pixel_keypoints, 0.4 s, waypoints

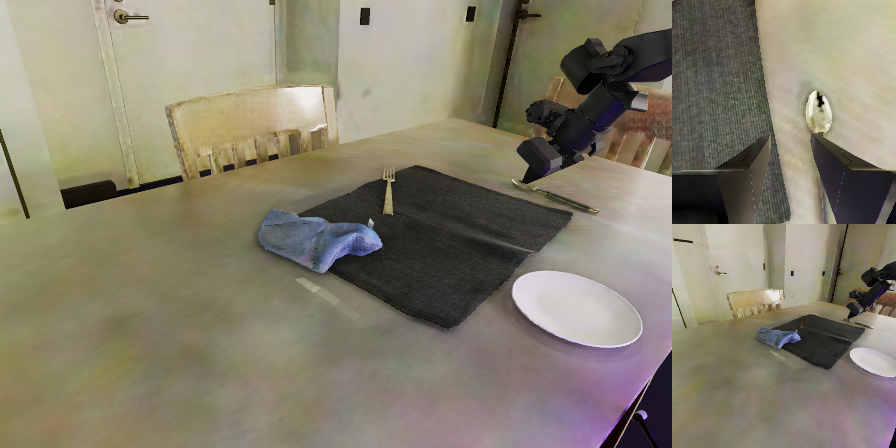R 361 -87 787, -30 57 77, 80 -29 52, 36. Camera 331, 3 -88 -47

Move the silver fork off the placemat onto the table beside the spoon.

R646373467596425505626416489
